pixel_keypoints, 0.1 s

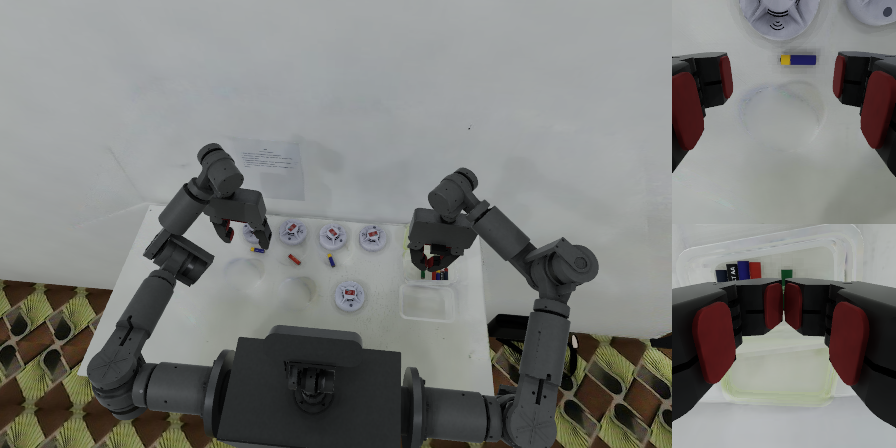R 297 136 1350, -2 53 85, -99 -15 7, 10. L -293 51 1356, 0 47 88, 97 20 -10, 106. Camera 1271, 1 -53 -85

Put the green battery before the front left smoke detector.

R597540504597568504581565505 L404497500
